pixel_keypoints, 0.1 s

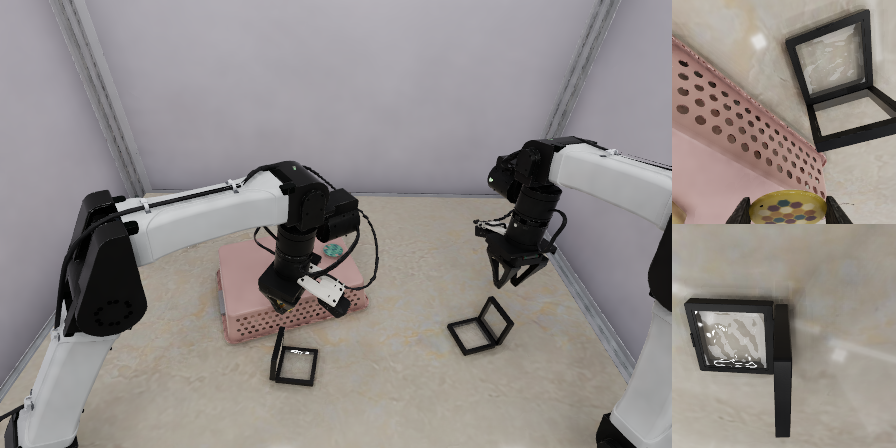R 319 106 690, -7 86 51, 96 -9 27, 34. L -88 135 659, -18 72 67, -41 56 -72, 42. Camera 650, 2 -77 -64

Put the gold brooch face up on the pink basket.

R691503500656588499682582501 L442524525430603537447576519
